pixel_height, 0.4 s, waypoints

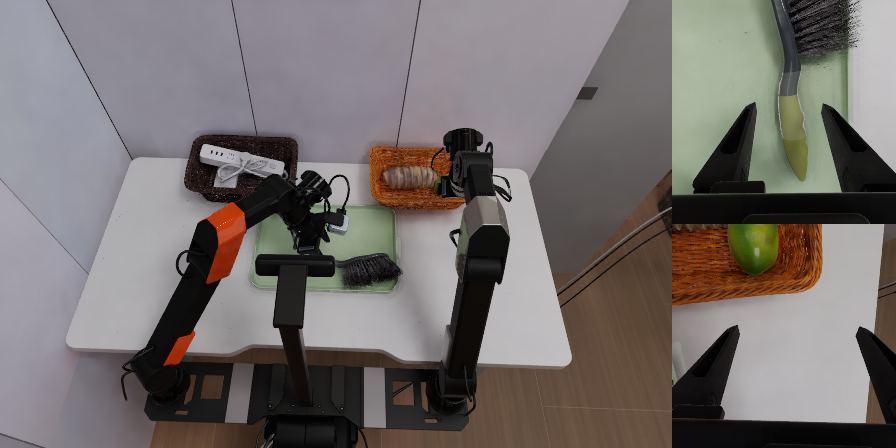R 322 915 713, 29 85 43, 96 -28 -10, 95. L -25 1002 599, 41 91 -4, -13 1 -99, 52. Camera 1090, 0 83 56, 100 0 0

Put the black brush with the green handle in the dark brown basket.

R466191175500500500501 L331263030499500499499
